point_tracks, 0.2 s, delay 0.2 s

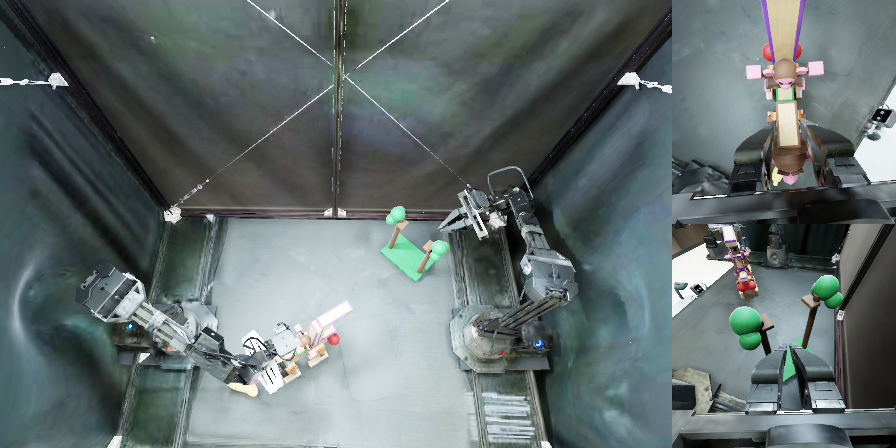R 319 13 1139, -88 40 25, -27 -86 43, 2. L -145 351 1019, 39 16 91, 54 76 -37, 30. Camera 1241, 2 -45 -89
0: (482.5, 212.0, 1.108)
1: (444.6, 231.7, 1.134)
2: (441.7, 225.3, 1.143)
10: (255.6, 363.4, 0.910)
11: (286.4, 364.3, 1.009)
12: (277.3, 347.6, 1.028)

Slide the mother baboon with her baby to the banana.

0: (482.6, 212.0, 1.108)
1: (444.6, 231.8, 1.133)
2: (441.7, 225.2, 1.143)
10: (247.9, 366.1, 0.909)
11: (277.4, 361.9, 1.013)
12: (274.0, 355.2, 1.020)
